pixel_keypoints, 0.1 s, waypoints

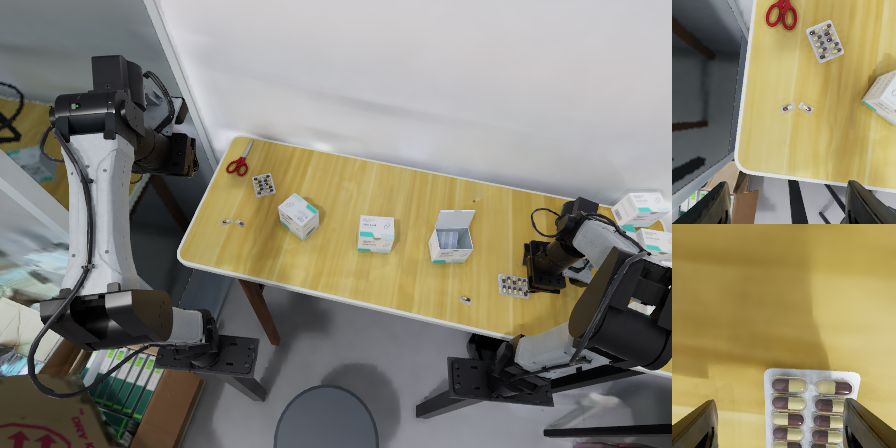R 452 123 901, 0 44 90, -14 89 -44, 63. L -289 -111 707, 3 7 100, 100 8 -4, 56. Camera 862, 2 -51 -86

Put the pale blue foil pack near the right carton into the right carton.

R718555500689561500693615491 L310382500365413499323407500
